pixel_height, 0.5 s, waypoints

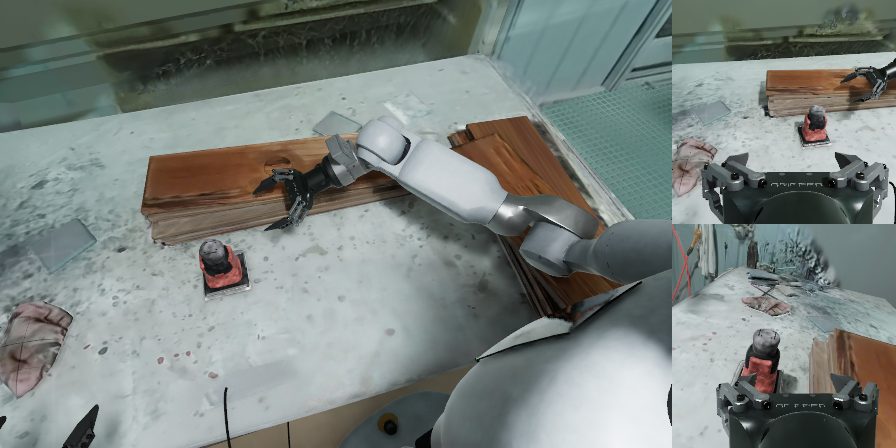R -168 651 470, -87 43 -23, -34 -21 91, 89. L -329 473 62, -8 58 81, 99 -1 11, 102. Camera 809, -1 83 56, 100 1 0

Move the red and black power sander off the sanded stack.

R234232155476487494501
